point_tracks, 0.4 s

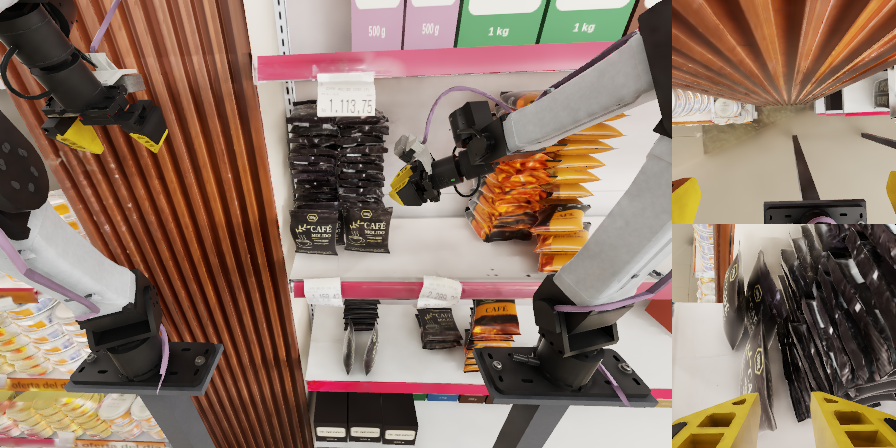R 128 -74 624, -79 24 57, 25 -73 64, 26. L -344 -128 473, 5 55 83, 100 -1 -6, 94. Camera 801, -4 -86 -50
0: (452.1, 170.5, 0.556)
1: (394.2, 196.8, 0.610)
2: (396.7, 182.8, 0.639)
10: (63.4, 73.1, 0.373)
11: (158.7, 144.5, 0.470)
12: (91.5, 146.2, 0.477)

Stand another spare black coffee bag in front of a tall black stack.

0: (520.3, 196.6, 0.499)
1: (448.8, 217.5, 0.565)
2: (453.7, 205.0, 0.595)
